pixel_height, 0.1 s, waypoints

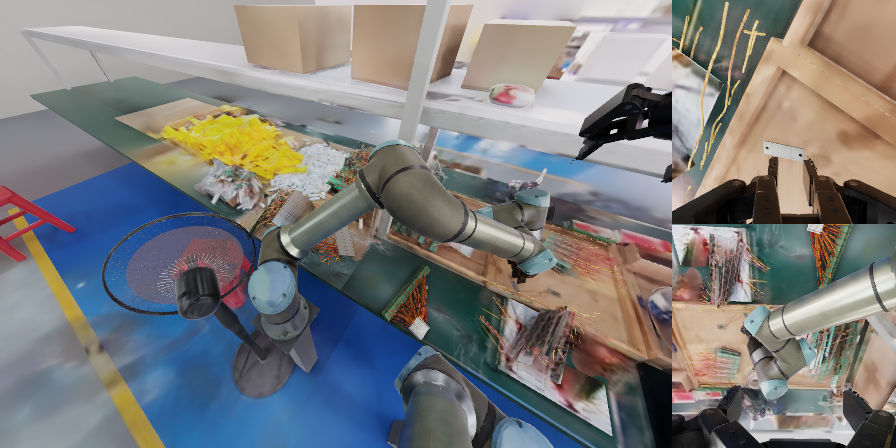R 404 157 265, 27 87 41, -83 0 55, 87. L 654 675 375, 24 91 -34, 7 34 94, 24. Camera 716, 0 73 69, 100 0 0

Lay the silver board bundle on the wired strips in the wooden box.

R622164559500499500501 L512270087501500499541
